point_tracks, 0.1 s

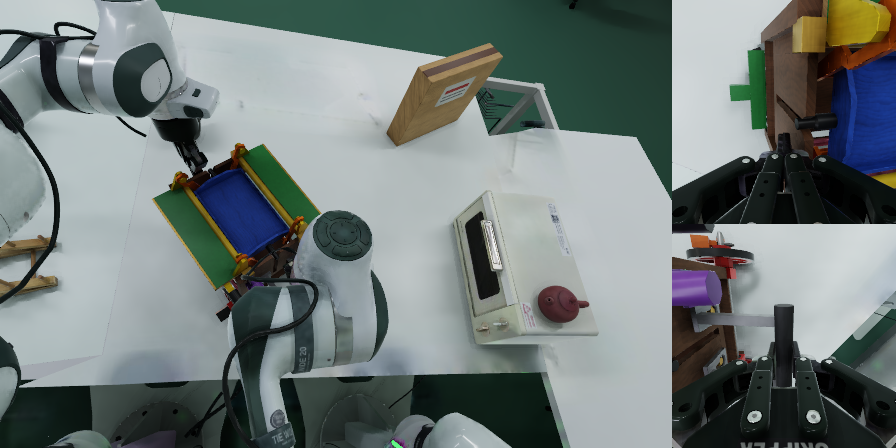R -63 152 690, -21 41 89, 62 76 -21, 19. L -303 -112 743, -3 59 81, 65 62 -43, 1. Camera 868, 19 -42 -89
0: (313.5, 284.1, 0.583)
1: (299.1, 291.5, 0.694)
2: (310.6, 306.8, 0.686)
10: (178.5, 127.7, 0.647)
11: (199.5, 175.3, 0.739)
12: (195.0, 170.1, 0.748)

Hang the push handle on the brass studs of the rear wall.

0: (308.7, 276.7, 0.587)
1: (297.6, 288.7, 0.696)
2: (303.5, 296.6, 0.692)
